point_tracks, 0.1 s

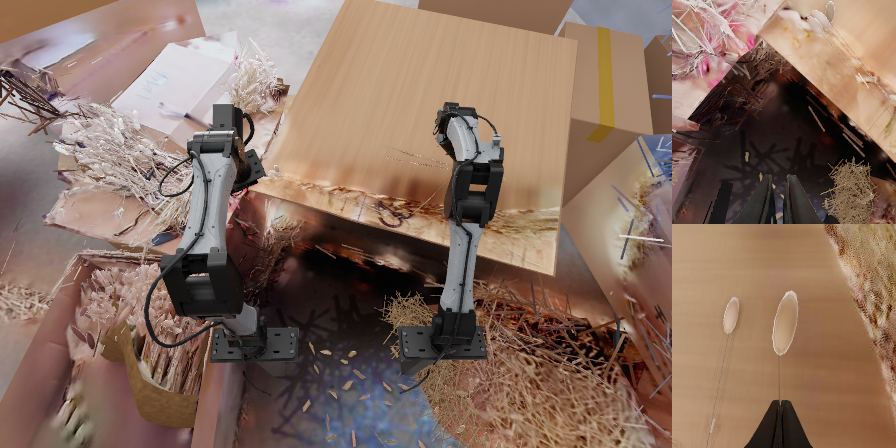R 413 -150 1085, 67 42 61, -21 90 -39, 1. L -212 -104 890, -3 12 99, 91 -42 7, 8. Camera 1455, 1 -47 -88
0: (458.9, 149.8, 1.011)
1: (478.4, 169.2, 1.089)
2: (477.9, 175.5, 1.081)
10: (234.5, 166.9, 0.771)
11: (252.2, 178.1, 0.891)
12: (241.4, 182.9, 0.889)

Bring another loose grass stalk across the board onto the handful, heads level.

0: (459.0, 149.5, 1.008)
1: (478.5, 169.2, 1.086)
2: (478.0, 175.0, 1.078)
10: (234.5, 166.9, 0.771)
11: (252.3, 178.1, 0.891)
12: (241.2, 183.0, 0.889)
